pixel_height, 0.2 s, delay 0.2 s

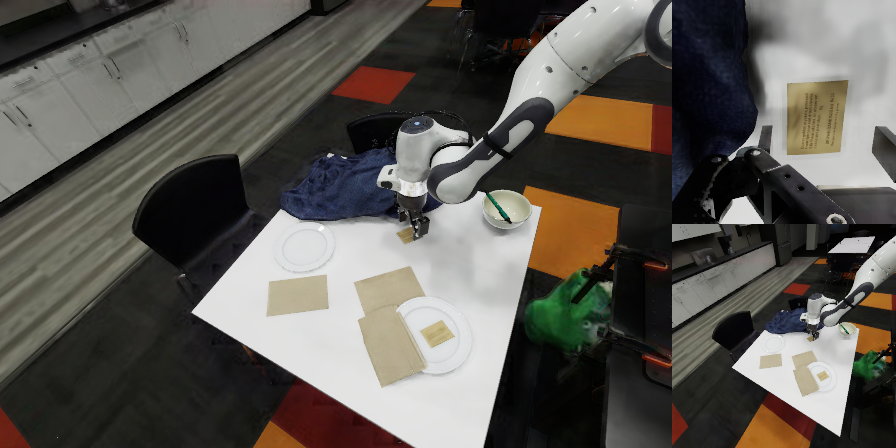R 124 754 624, 0 100 -1, 38 0 -92, 75. Camera 791, -9 75 66, 99 12 0

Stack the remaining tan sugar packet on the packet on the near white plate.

R410231023501500500501
